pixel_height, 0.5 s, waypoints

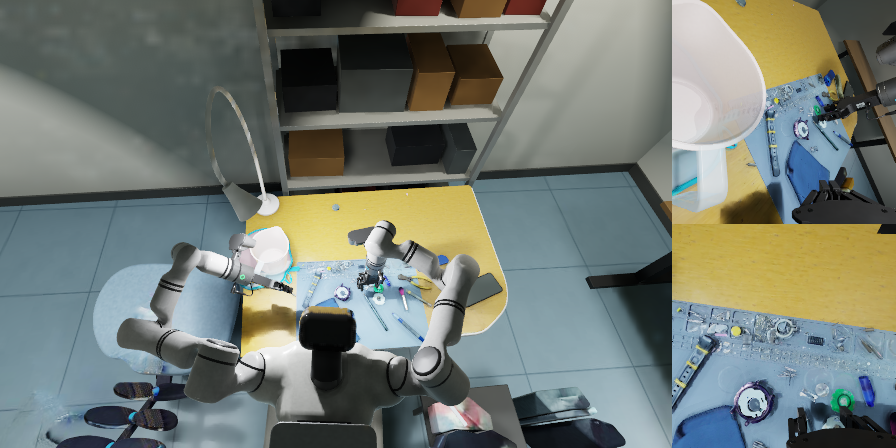R 142 1149 481, 0 100 0, 97 0 24, 45. L -114 1055 425, 76 65 -2, 59 -71 -37, 4. Camera 1195, 2 85 53, 100 -3 0

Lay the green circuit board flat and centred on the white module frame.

R382284048500470500499 L289290140500500500499
